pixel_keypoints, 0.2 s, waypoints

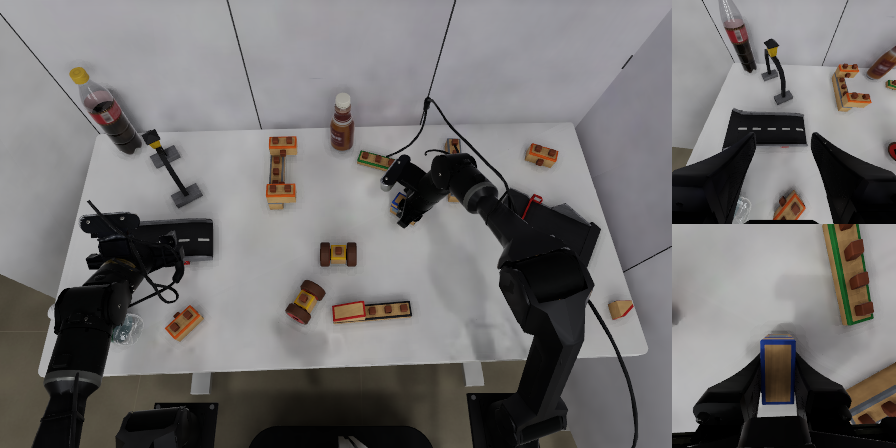R 157 -33 933, -23 28 93, 57 -74 36, 31. L -324 27 730, -8 -36 93, 99 -9 5, 67. Camera 852, 0 -43 -90

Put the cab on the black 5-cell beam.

R596452449567495456574473453 L289570500343520500289527500
